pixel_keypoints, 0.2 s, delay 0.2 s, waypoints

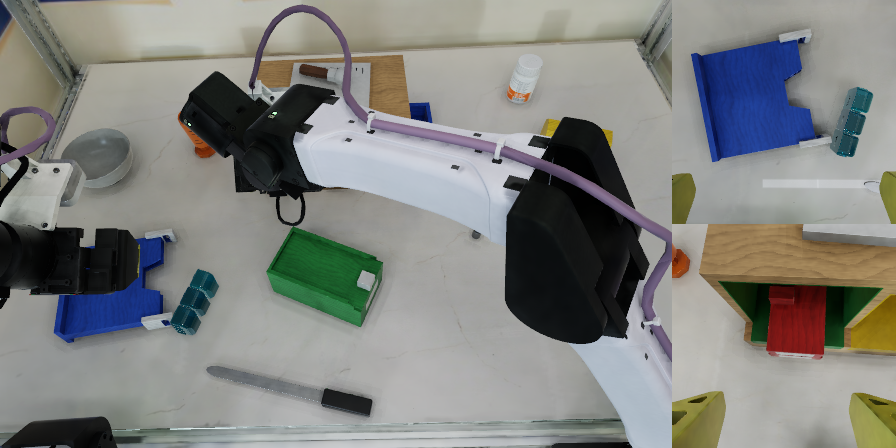R -76 -77 655, -6 -9 99, 100 -6 5, 61. L -281 43 511, 0 14 99, 100 -1 0, 93. Camera 619, -5 -54 -84

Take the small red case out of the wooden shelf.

R438416523423424522475419516 L166551498296564498193565498
